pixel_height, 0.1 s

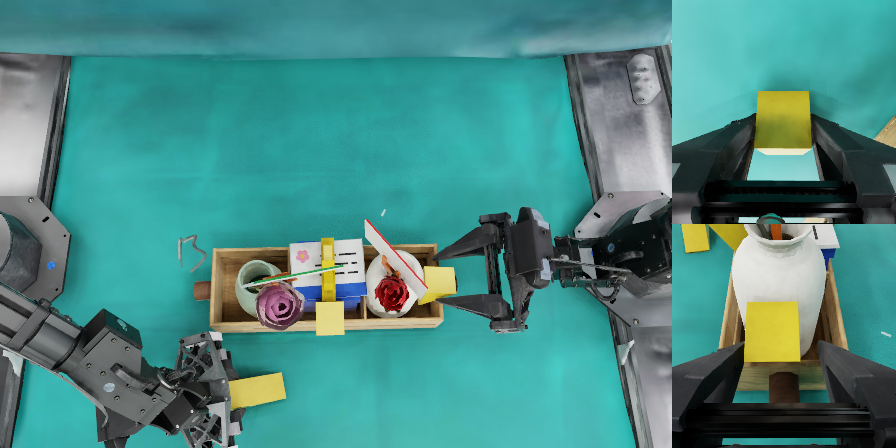R 158 745 185, -89 45 0, 0 -1 100, 53. L -126 806 35, 26 97 5, -21 0 98, 36. Camera 827, 1 94 33, 100 -2 0

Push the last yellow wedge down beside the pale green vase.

R443280085500499501501 L235395022500500500488
